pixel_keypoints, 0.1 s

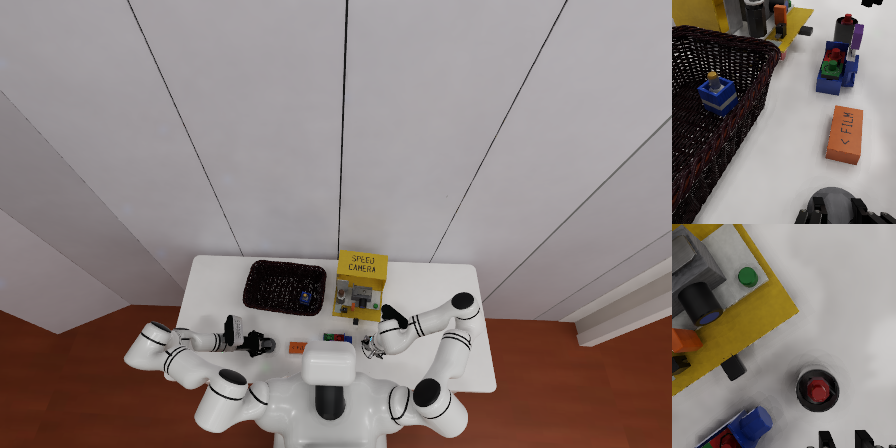R 122 440 1301, -8 43 90, 77 60 -22, 23. L -254 437 1353, 68 25 69, 20 85 -50, 27. Camera 1435, 1 -52 -85

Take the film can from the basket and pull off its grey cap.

R536663493529671491535682489 L405680510432685513432677504
